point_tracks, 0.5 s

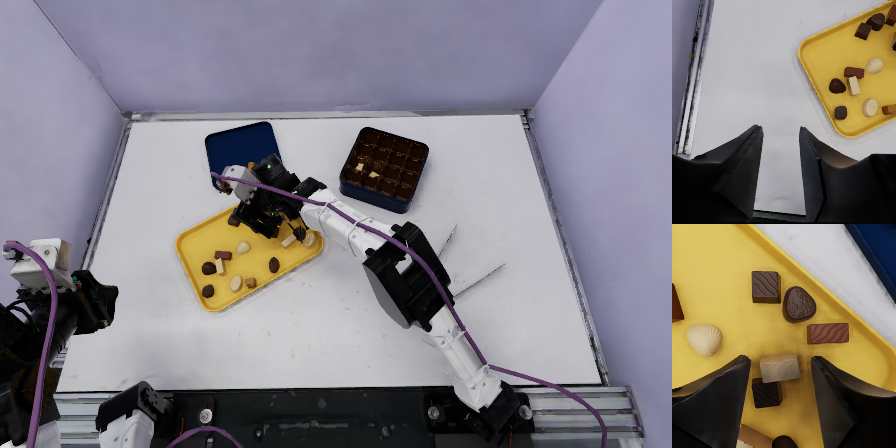R -180 -14 863, -67 10 74, 31 -86 40, 53. L -394 111 611, -8 -52 85, 99 -9 3, 30. Camera 803, -1 -44 -90
0: (288.9, 211.5, 0.775)
1: (253.9, 231.5, 0.849)
2: (266.0, 205.1, 0.878)
10: (60.8, 347.7, 0.509)
11: (116.5, 288.5, 0.612)
12: (86.0, 291.5, 0.610)

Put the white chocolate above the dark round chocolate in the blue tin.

0: (289.6, 212.7, 0.781)
1: (255.7, 232.0, 0.856)
2: (266.9, 207.9, 0.884)
10: (60.9, 347.7, 0.509)
11: (116.7, 288.6, 0.612)
12: (86.0, 291.6, 0.610)
